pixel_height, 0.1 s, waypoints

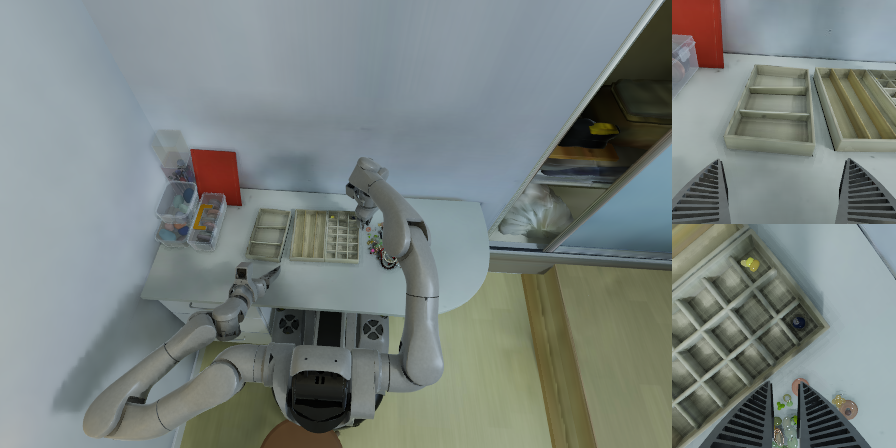R 128 1169 757, 1 100 5, 68 -4 73, 25. L -255 1152 557, 9 63 77, 100 -7 -6, 119. Camera 1220, 1 84 55, 100 -1 0

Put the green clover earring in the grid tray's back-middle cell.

R371229055494516501501
